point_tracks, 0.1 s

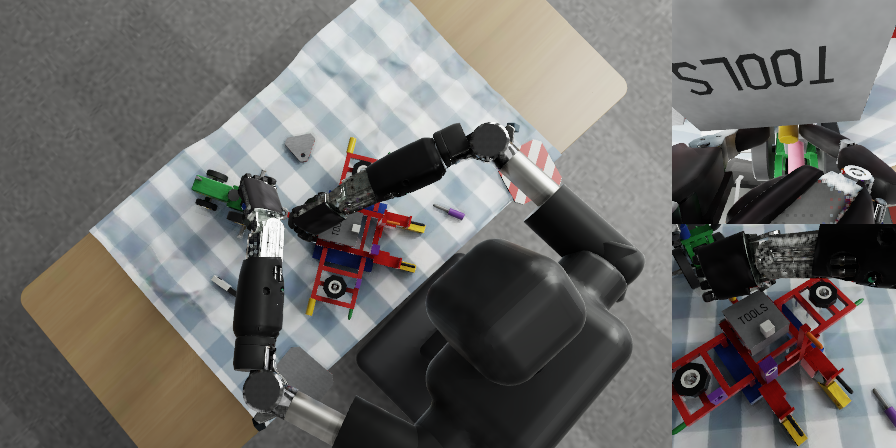R -74 -19 1037, -52 -13 84, -39 92 -9, 21, tips 17 28 144, 0 75 139, -2 40 81, -17 39 79, -33 39 78. L -171 -50 996, -35 -2 94, 32 -94 10, 58, tips 8 10 147, 22 91 138, 14 40 79, 28 40 75, 44 41 72. Camera 1104, 0 -10 -99
0: (329.8, 222.4, 0.935)
1: (305.3, 206.3, 1.039)
2: (297.8, 223.9, 1.035)
3: (0.017, 0.028, 0.144)
4: (0.000, 0.075, 0.139)
5: (-0.002, 0.040, 0.081)
6: (-0.017, 0.039, 0.079)
7: (-0.033, 0.039, 0.078)
10: (265.4, 198.2, 0.883)
11: (259.6, 182.3, 1.000)
12: (247.1, 217.5, 0.992)
13: (0.008, 0.010, 0.147)
14: (0.022, 0.091, 0.138)
15: (0.014, 0.040, 0.079)
16: (0.028, 0.040, 0.075)
17: (0.044, 0.041, 0.072)

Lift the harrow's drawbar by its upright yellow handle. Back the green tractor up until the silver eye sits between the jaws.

0: (329.5, 223.0, 0.932)
1: (305.5, 205.9, 1.036)
2: (296.6, 226.7, 1.031)
3: (0.017, 0.029, 0.144)
4: (0.000, 0.075, 0.138)
10: (265.4, 198.2, 0.883)
11: (258.3, 186.0, 0.999)
12: (248.4, 213.7, 0.993)
14: (0.022, 0.090, 0.138)
